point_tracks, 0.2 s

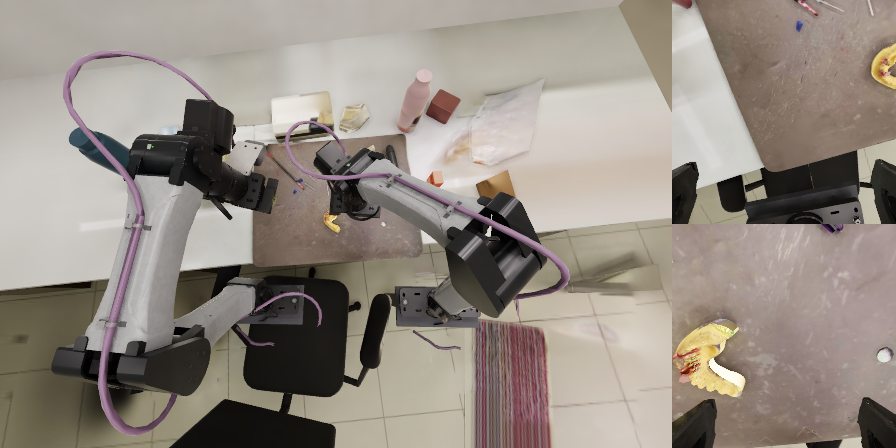R 50 -40 684, 5 19 98, 100 6 -7, 70. L -182 -63 561, 8 7 99, 97 22 -9, 89. Camera 748, -4 -25 -97
0: (355.9, 195.5, 0.567)
1: (338.0, 208.0, 0.687)
2: (371.9, 210.1, 0.681)
10: (224.2, 182.0, 0.442)
11: (276.3, 200.3, 0.556)
12: (228.9, 189.8, 0.566)

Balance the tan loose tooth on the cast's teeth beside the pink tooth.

0: (370.1, 192.9, 0.546)
1: (348.1, 208.9, 0.665)
2: (384.1, 209.6, 0.660)
10: (224.1, 182.1, 0.442)
11: (276.3, 200.3, 0.556)
12: (228.9, 189.8, 0.566)
